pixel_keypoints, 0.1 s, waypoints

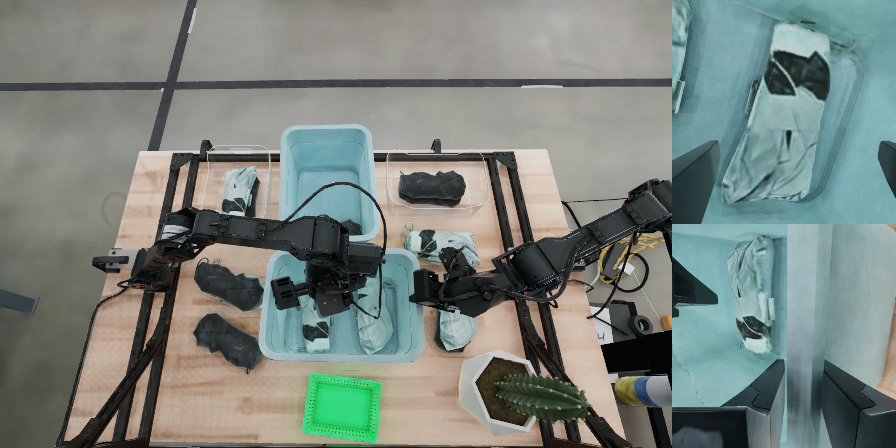R 166 156 762, -67 28 69, 74 29 61, 16. L -40 166 804, -7 65 76, -94 21 -27, 80. Camera 934, -1 -41 -91

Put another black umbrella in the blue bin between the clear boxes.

R634601499577612506584614494 L477563476454623477500599482
